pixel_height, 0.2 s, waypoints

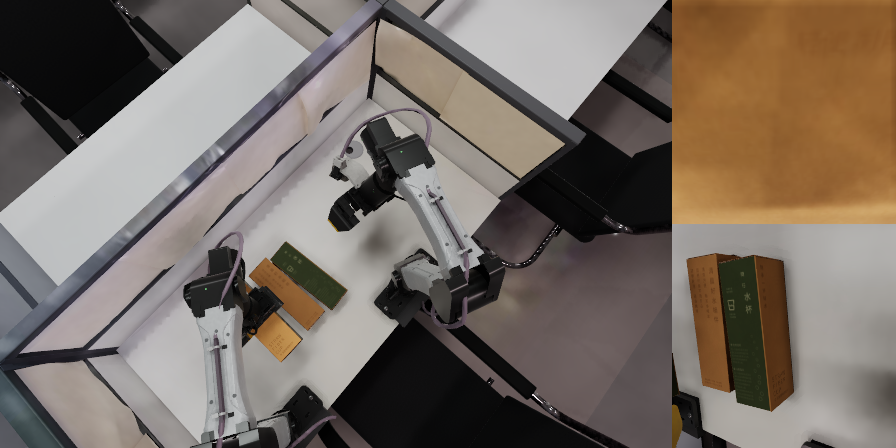R 32 791 238, -50 84 -20, 59 50 64, 94. L -165 856 5, 15 97 -17, 68 2 73, 66. Camera 1009, 0 97 26, 100 0 0

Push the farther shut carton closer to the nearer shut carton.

R349212217500500500499 L276302153501494498498
